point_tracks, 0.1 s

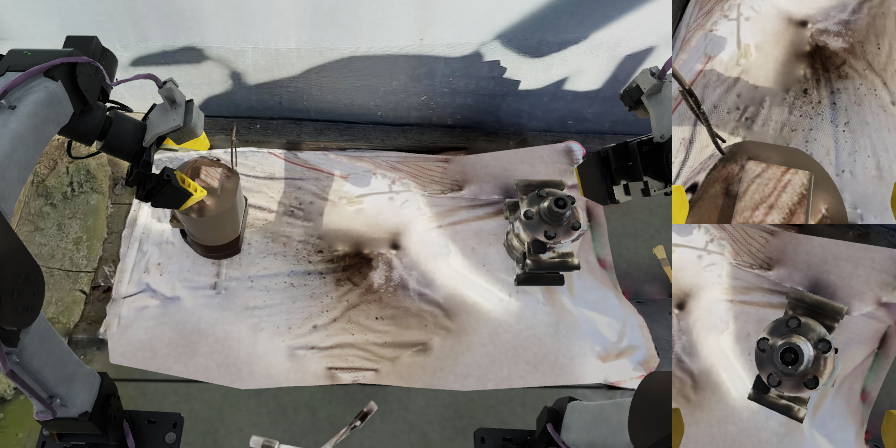R 341 -67 645, -24 0 97, 94 -27 23, 85. L -193 -79 752, 75 31 58, 9 83 -55, 84. Camera 822, 0 -48 -88
0: (709.4, 156.7, 0.529)
1: (582.3, 179.4, 0.633)
2: (652.6, 158.3, 0.657)
10: (114.5, 133.3, 0.682)
11: (197.0, 197.6, 0.723)
12: (201.0, 140.7, 0.780)

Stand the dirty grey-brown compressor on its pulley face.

10: (93.7, 118.8, 0.636)
11: (189.1, 177.9, 0.693)
12: (175.4, 123.5, 0.750)
